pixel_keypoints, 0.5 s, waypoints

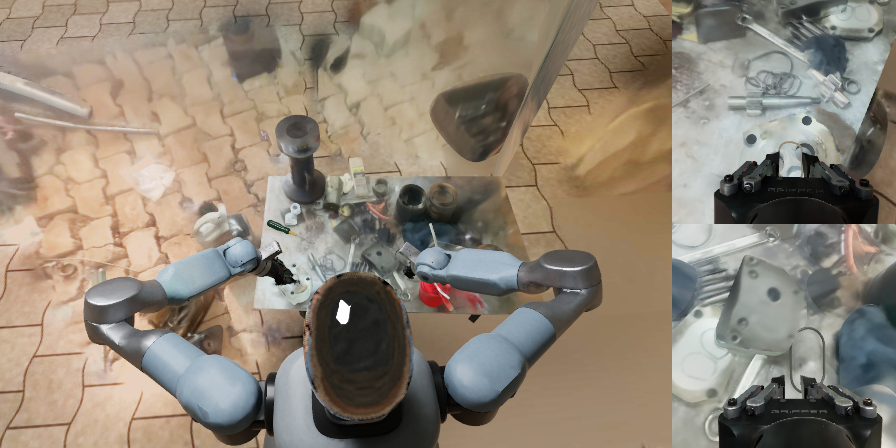R 254 146 1421, -5 11 99, 63 -77 12, 18. L -146 183 1372, 41 32 86, 40 78 -48, 25. Camera 1370, -2 -51 -86

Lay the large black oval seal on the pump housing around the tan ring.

R580562500567570499576554500 L438567501460591498454569503
